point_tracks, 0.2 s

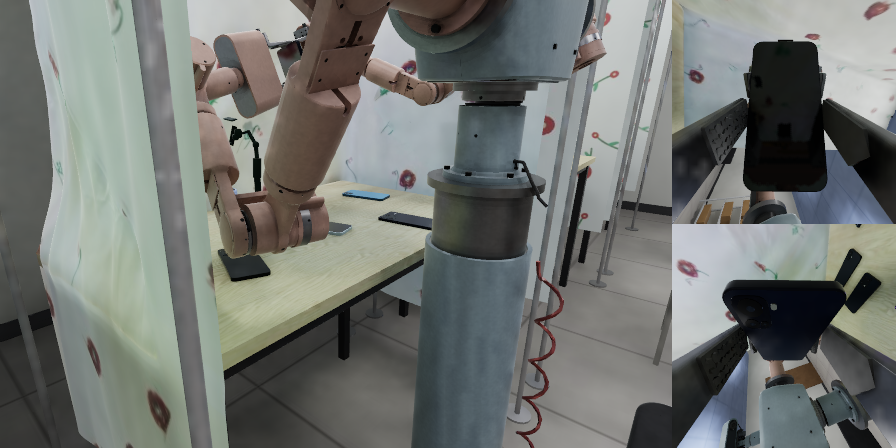R -99 -374 945, -43 46 -78, 31 88 35, 69. L -101 -356 902, 48 -46 75, -31 -89 -35, 69. Camera 315, 0 -95 -30
0: (317.2, 54.6, 1.038)
1: (286.3, 41.9, 0.929)
2: (299.8, 81.5, 0.961)
10: (256.4, 72.2, 0.812)
11: (283.1, 41.1, 0.886)
12: (297.2, 82.7, 0.917)

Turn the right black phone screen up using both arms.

0: (317.3, 54.6, 1.038)
1: (289.1, 50.1, 0.935)
2: (297.2, 73.7, 0.954)
10: (256.4, 72.1, 0.811)
11: (286.5, 50.9, 0.893)
12: (294.1, 73.3, 0.910)
